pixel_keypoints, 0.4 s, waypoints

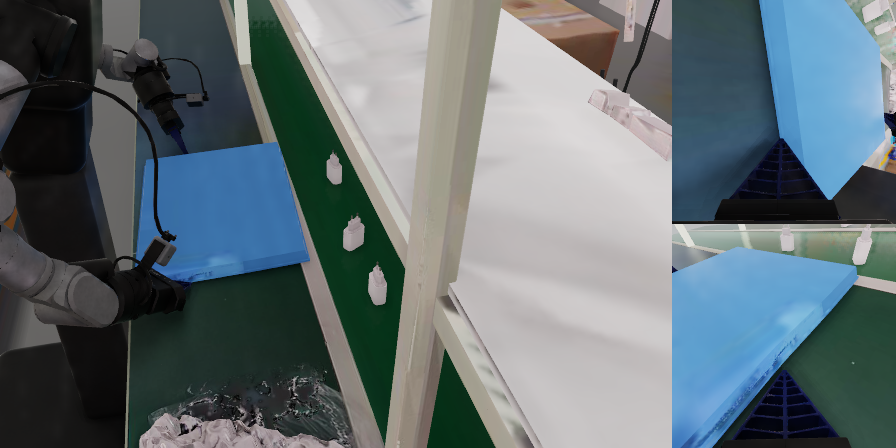R -296 121 1265, 41 -10 91, 85 41 -34, 0. L -397 -189 1683, 52 85 -5, 9 -11 -99, 0. Camera 843, 1 -82 -58

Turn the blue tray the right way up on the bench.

R312601505349581504357587504 L328339495351394495352397496
